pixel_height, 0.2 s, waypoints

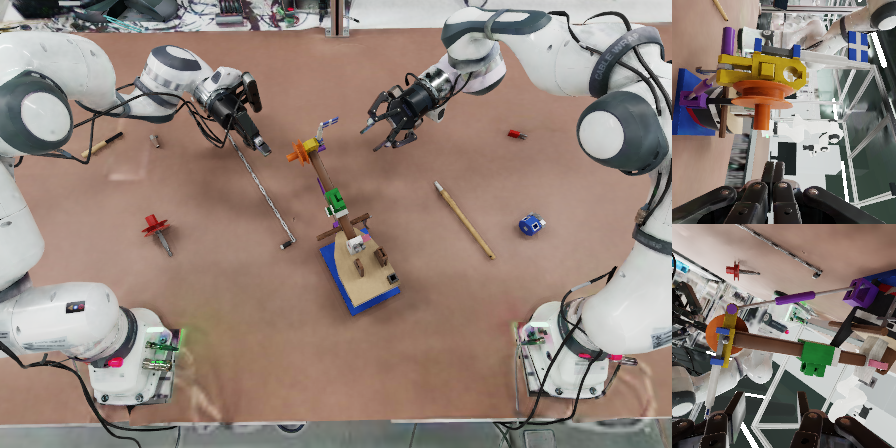R 78 814 508, -76 10 -64, 61 46 -65, 44. L -174 817 483, 67 1 -74, 4 -100 2, 1. Camera 1042, -1 94 34, 100 1 0

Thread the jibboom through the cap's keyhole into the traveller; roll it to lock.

R388152204525486489499 L264150225500500500499
